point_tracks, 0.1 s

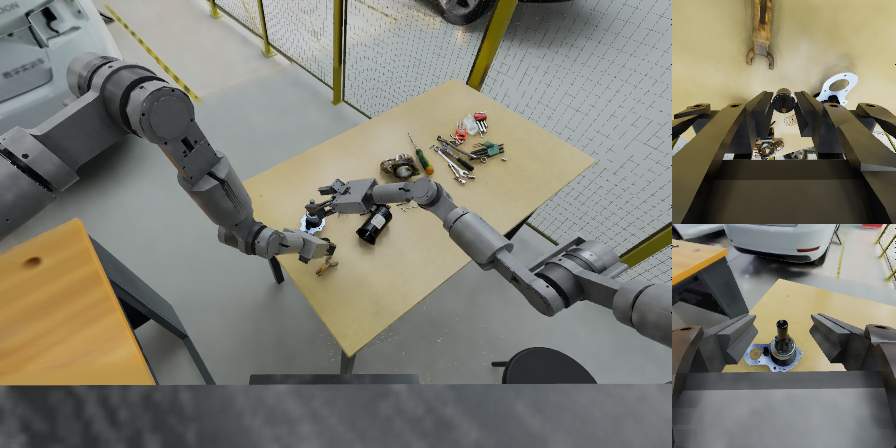R -60 -71 938, -73 0 69, 47 -72 50, 60. L -35 56 928, 26 6 96, -88 -40 26, 24. Base. Camera 869, 0 -57 -82
0: (346.1, 197.2, 0.856)
1: (308.5, 209.3, 0.918)
2: (322.3, 190.6, 0.959)
10: (309.7, 243.3, 0.813)
11: (317.4, 240.2, 0.934)
12: (330.5, 246.5, 0.922)
base: (0.000, 0.000, 0.000)

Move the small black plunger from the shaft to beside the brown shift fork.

0: (348.3, 195.9, 0.847)
1: (310.0, 208.5, 0.908)
2: (324.3, 189.2, 0.950)
10: (311.9, 248.7, 0.810)
11: (324.0, 243.9, 0.928)
12: (330.0, 246.9, 0.923)
